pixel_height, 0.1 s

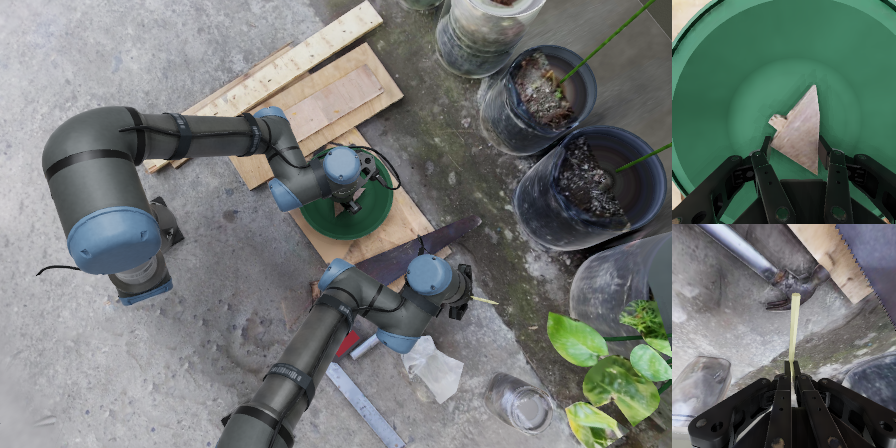R 316 1077 11, 48 87 -12, 24 0 97, 5. L 8 1168 273, -1 100 0, 64 1 -77, 59. Camera 1202, 0 99 17, 100 0 0

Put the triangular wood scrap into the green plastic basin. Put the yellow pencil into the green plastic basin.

R468296126500500500495 L340199033500500500466
